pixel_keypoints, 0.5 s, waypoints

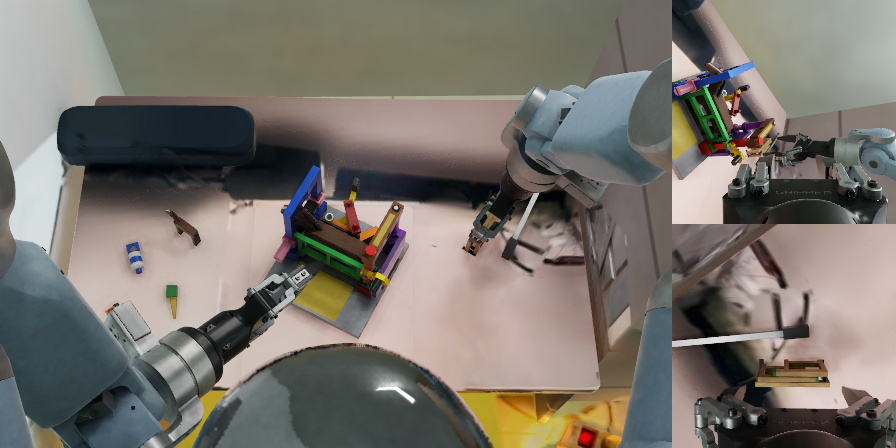R 230 -12 1290, -15 34 93, -56 75 -36, 102. L -32 61 1019, 63 -43 65, 42 -51 -75, 47. Camera 1215, 0 -43 -90

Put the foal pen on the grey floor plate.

R672451517666450516625541516 L403653500485556498461596502
